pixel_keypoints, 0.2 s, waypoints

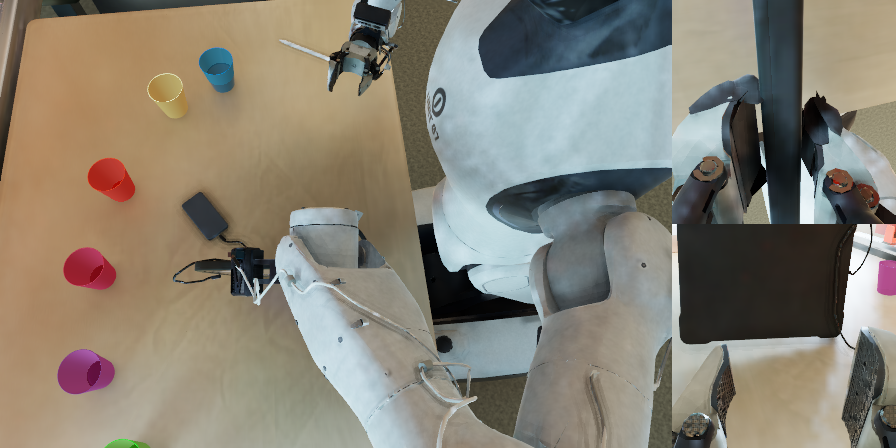R 18 -271 941, -29 80 -53, -95 -31 6, 56. L -36 64 772, -10 12 99, -2 -99 12, 17. Camera 993, 0 -35 -94

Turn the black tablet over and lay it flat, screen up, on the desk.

R525240503529304502490286504 L476560488474562488472580489
